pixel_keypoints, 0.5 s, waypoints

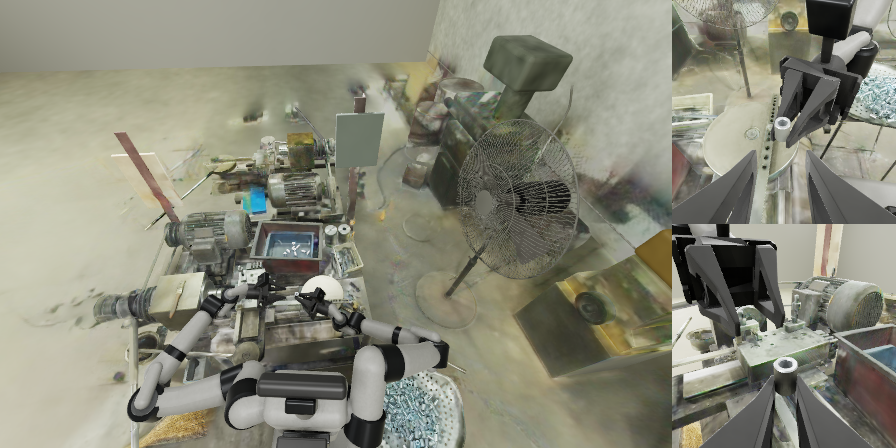R -148 285 1061, -93 -30 22, 38 -70 61, 14. L -201 263 1030, 92 15 36, 12 76 -64, 34. Camera 1286, 2 -66 -75

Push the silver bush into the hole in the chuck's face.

R490625500462611504464605496 L428601511460612517459597509
